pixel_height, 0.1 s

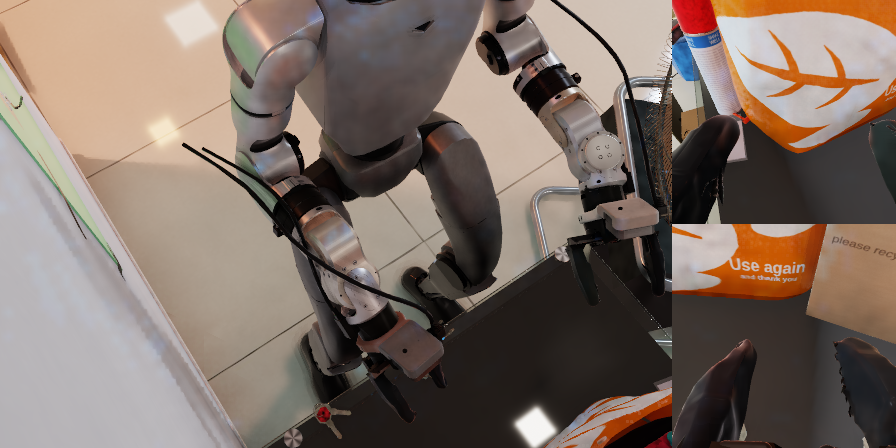R 104 857 163, 51 57 -65, -77 -4 -64, 42. L 350 820 278, 18 28 -94, -98 7 -17, 69. Camera 1003, 0 91 41, 100 0 0

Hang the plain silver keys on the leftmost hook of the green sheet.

R422384123516499513499
